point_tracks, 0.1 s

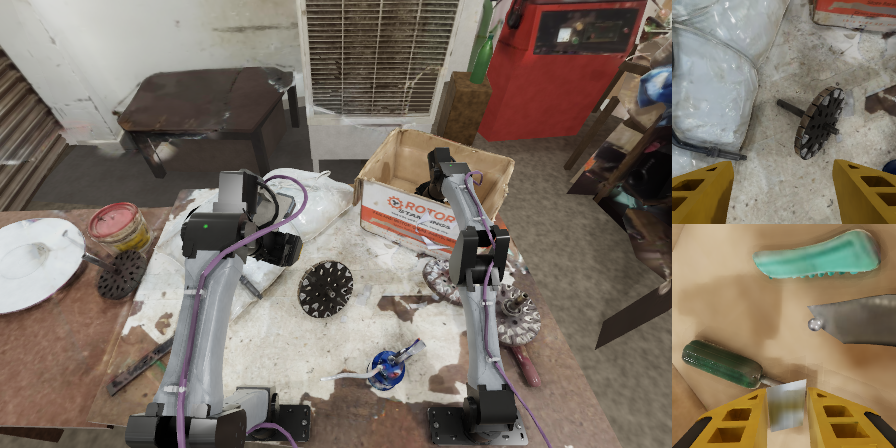R 275 -51 1041, -7 31 95, 41 88 -25, 20. L -118 42 680, 23 12 97, 93 27 -26, 58. Camera 840, -1 -63 -78
0: (435.9, 193.1, 0.927)
1: (419.3, 202.7, 1.046)
2: (425.3, 213.4, 1.036)
10: (251.2, 240.0, 0.564)
11: (295.9, 249.4, 0.670)
12: (262.8, 238.8, 0.690)

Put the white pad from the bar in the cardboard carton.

0: (434.3, 198.4, 0.938)
1: (421.3, 210.5, 1.056)
2: (426.5, 220.0, 1.043)
10: (248.9, 240.1, 0.561)
11: (293.1, 249.5, 0.668)
12: (259.7, 238.9, 0.687)
